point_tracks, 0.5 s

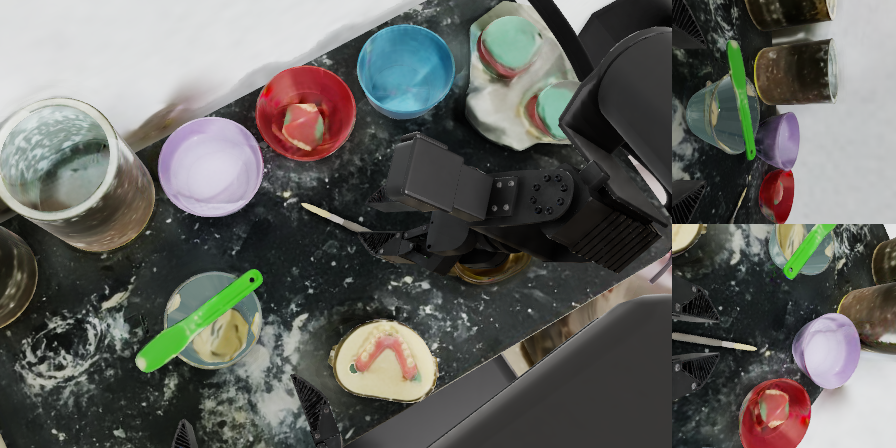R 43 -8 707, -57 2 82, 25 -95 20, 30. L -98 156 687, -36 -79 49, 93 -36 10, 108. Camera 771, 0 -25 -97
0: (464.9, 211.9, 0.608)
1: (373.2, 239.8, 0.702)
2: (385.0, 192.8, 0.712)
10: (274.7, 505.7, 0.628)
11: (296.7, 359.0, 0.693)
12: (173.2, 409.4, 0.681)

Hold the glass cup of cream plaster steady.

0: (467.1, 211.1, 0.604)
1: (373.7, 238.8, 0.697)
2: (385.6, 191.1, 0.707)
10: (274.9, 505.5, 0.628)
11: (296.8, 358.8, 0.693)
12: (173.3, 409.3, 0.681)
